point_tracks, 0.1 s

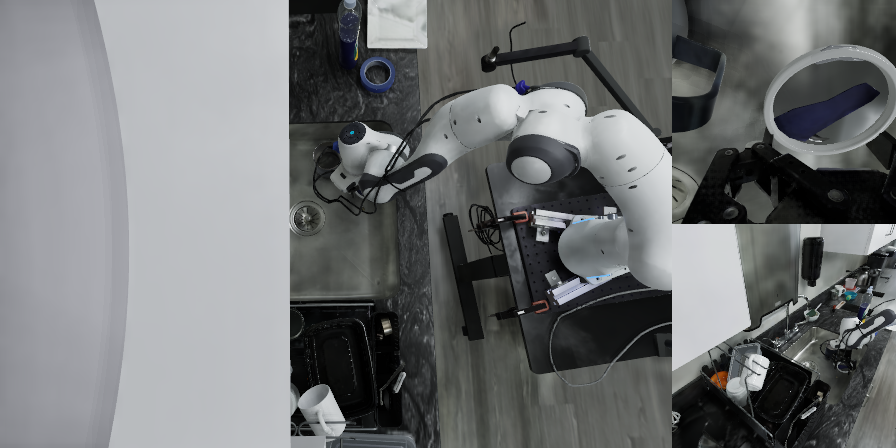R 100 -89 1362, 17 39 90, 97 7 -21, 85. Camera 1205, -1 -18 -98
0: (363.2, 177.6, 1.254)
1: (351.2, 195.2, 1.373)
2: (383.8, 197.0, 1.351)

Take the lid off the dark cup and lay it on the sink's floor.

0: (358.0, 177.2, 1.269)
1: (352.4, 194.1, 1.386)
2: (372.4, 195.2, 1.372)
